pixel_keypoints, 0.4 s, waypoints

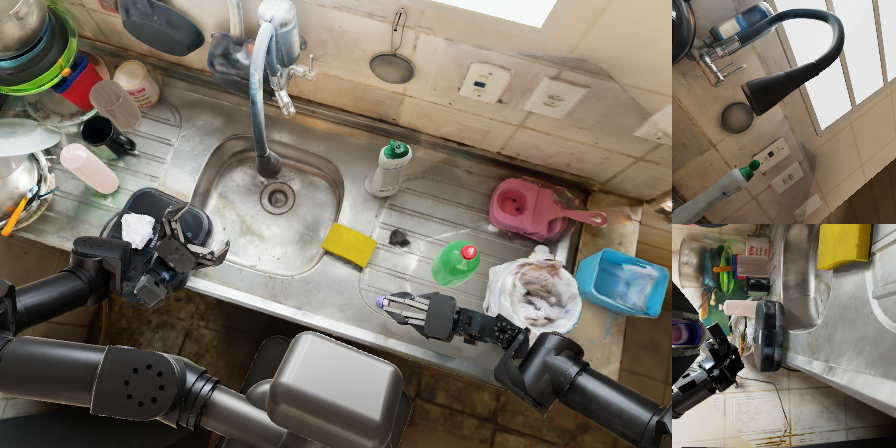R 111 158 994, -90 -17 41, -29 92 -25, 17. L -240 -8 1008, 77 -62 -16, 62 68 38, 106. Camera 1201, -1 -26 -96

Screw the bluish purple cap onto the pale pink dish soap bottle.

R617644500558613498555628502 L291545507352498523296445547
